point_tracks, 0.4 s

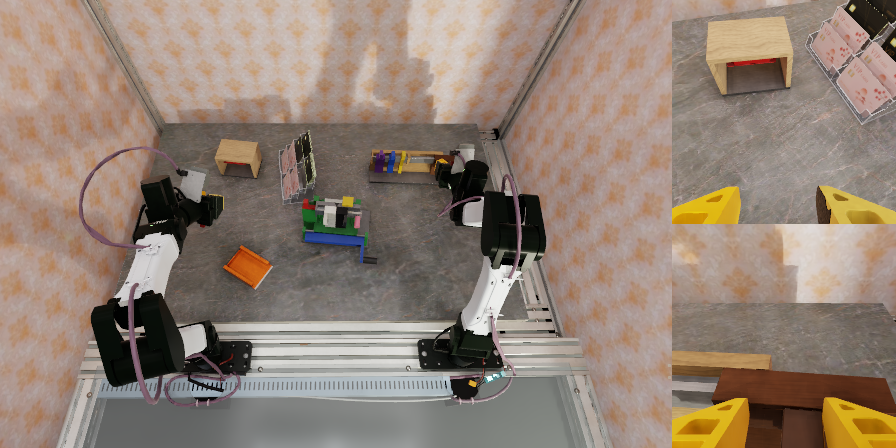R 336 -182 1088, -4 -68 73, 100 -2 3, 37. L -322 -68 934, 22 -40 89, 97 23 -13, 37. Camera 953, 1 -49 -87
0: (461.0, 187.4, 1.000)
1: (439.9, 162.9, 1.087)
2: (458.9, 162.6, 1.088)
10: (182.0, 215.1, 0.828)
11: (220.2, 199.6, 0.931)
12: (199.5, 194.7, 0.938)

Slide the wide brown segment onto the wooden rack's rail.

0: (461.0, 191.0, 1.008)
1: (439.9, 168.6, 1.101)
2: (458.6, 168.5, 1.102)
10: (182.1, 215.1, 0.828)
11: (220.3, 199.7, 0.931)
12: (199.4, 194.8, 0.938)
